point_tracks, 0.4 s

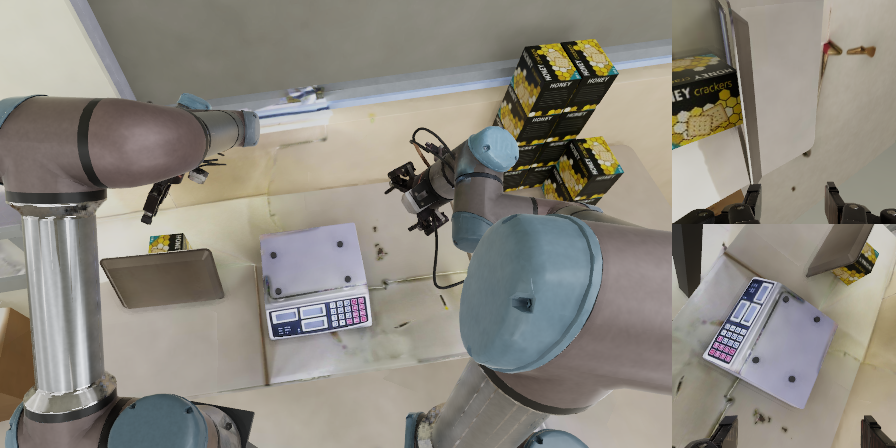R 139 -32 990, -37 28 89, -53 -84 5, 88. L -470 -21 1150, -48 82 30, 9 39 -92, 50. Camera 1322, 0 -52 -85
0: (430.4, 190.1, 0.884)
1: (413.5, 230.4, 0.987)
2: (386.6, 188.6, 0.993)
10: (166.7, 174.8, 1.113)
11: (145.1, 221.0, 1.118)
12: (153.1, 210.6, 1.182)

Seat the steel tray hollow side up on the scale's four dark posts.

0: (433.5, 189.3, 0.873)
1: (415.6, 229.7, 0.978)
2: (388.6, 187.3, 0.982)
10: (167.0, 175.0, 1.113)
11: (145.6, 221.2, 1.118)
12: (153.5, 210.7, 1.183)
